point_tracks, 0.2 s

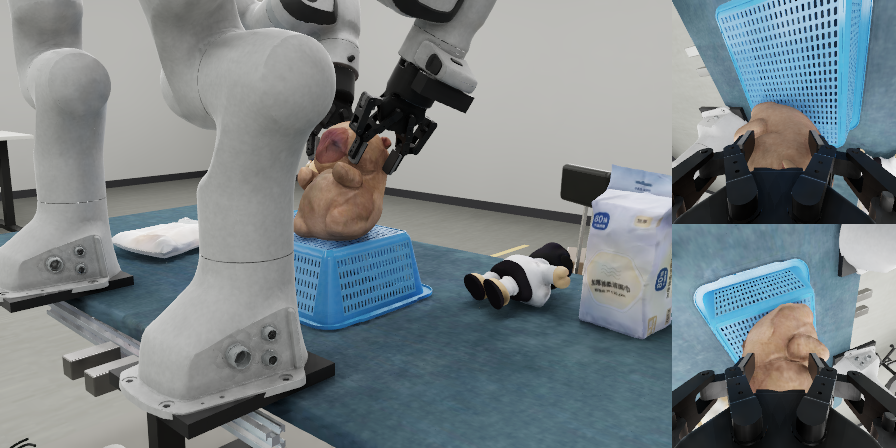R 58 -99 975, -45 82 35, -80 -20 -57, 59. L -10 -113 1074, -4 96 -29, 79 21 58, 59. Camera 342, 0 -98 -21
0: (412.0, 89.7, 0.933)
1: (392.9, 165.9, 0.997)
2: (353.5, 152.9, 0.952)
10: (333.1, 93.6, 1.108)
11: (348.0, 163.3, 1.097)
12: (310.9, 150.6, 1.051)

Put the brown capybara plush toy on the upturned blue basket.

0: (407.8, 95.2, 0.928)
1: (388.1, 169.6, 0.997)
2: (348.4, 157.6, 0.952)
10: (325.0, 93.4, 1.112)
11: (343.5, 161.9, 1.099)
12: (305.7, 151.0, 1.054)
